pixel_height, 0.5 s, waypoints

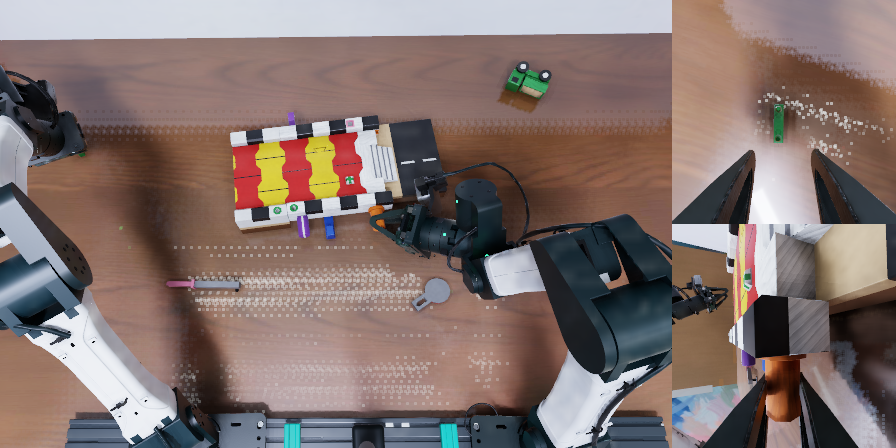R 54 754 285, -86 38 34, 42 91 3, 20. L -500 729 439, -18 87 47, 94 1 34, 41. Camera 794, -2 93 35, 100 2 0

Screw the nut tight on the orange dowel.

R377225040500499500499 L068141066500500500501
